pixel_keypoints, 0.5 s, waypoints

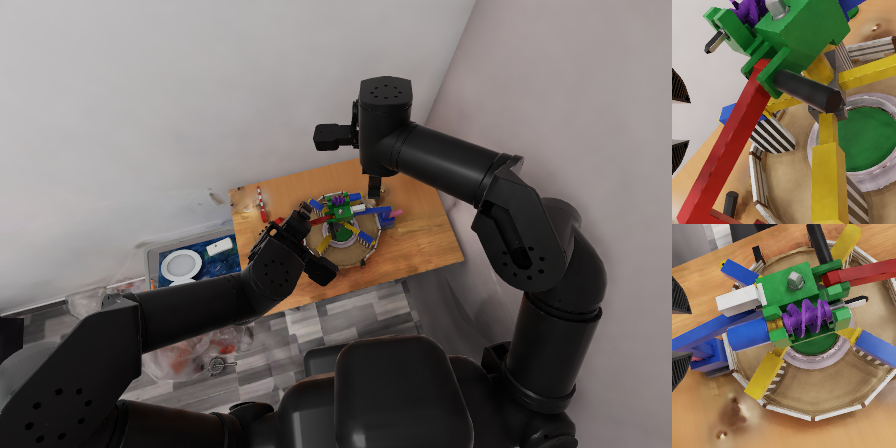R 92 -82 758, 6 52 85, 10 -85 51, 24. L -88 -33 795, 9 -43 90, -66 65 37, 24. Camera 908, -1 -31 -95

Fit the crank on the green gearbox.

R540397500537458502538440498 L429503540444485537462478530
